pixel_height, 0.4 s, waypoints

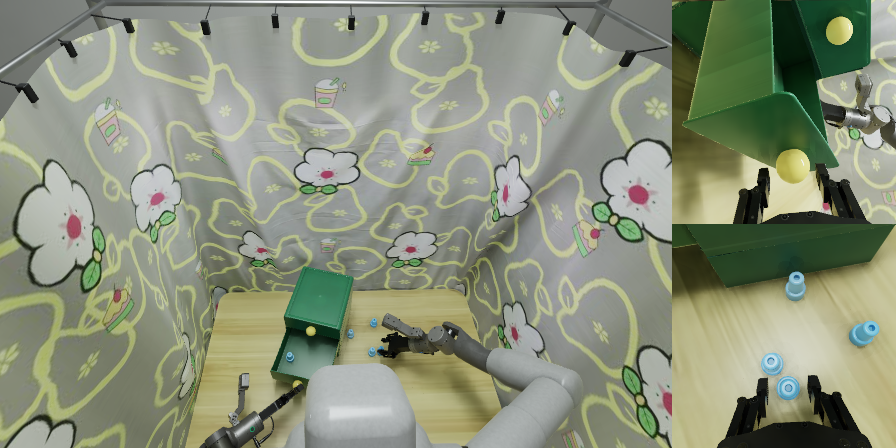R 180 1196 516, -62 75 26, 39 0 92, 38. L -110 1141 350, 74 21 64, 34 -94 -8, 45. Camera 1257, 1 73 68, 100 -1 0

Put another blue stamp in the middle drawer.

R382349039500500500501 L297390116500500500501
